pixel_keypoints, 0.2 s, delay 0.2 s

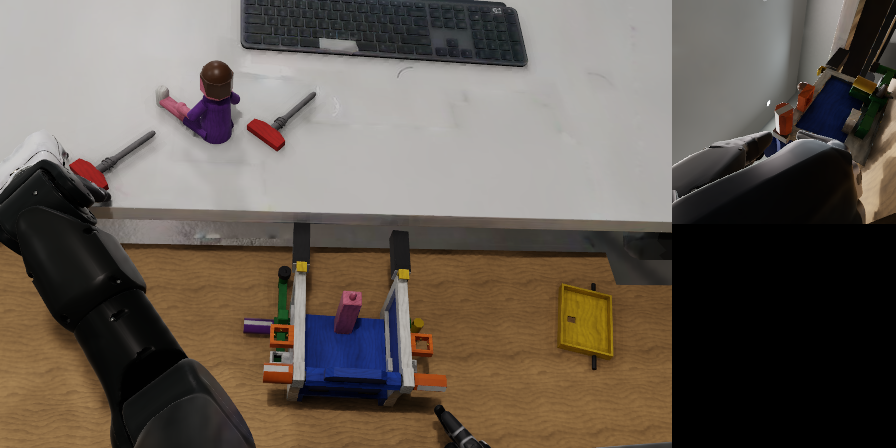R 117 206 811, -43 -90 -3, -13 3 99, 22, tips -22 93 166, -23 137 174, -27 102 120, -46 104 116, -64 103 111. L -293 -54 858, 24 16 96, -74 -61 29, 68, tips -7 76 167, -7 158 176, 7 99 121, 26 105 118, 44 109 116. Camera 713, 14 -57 -81

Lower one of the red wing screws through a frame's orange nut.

R653893500612788496600773504t500500500i500500500 L183390502241417492259441511t500506499i501491500m500500500l500500500
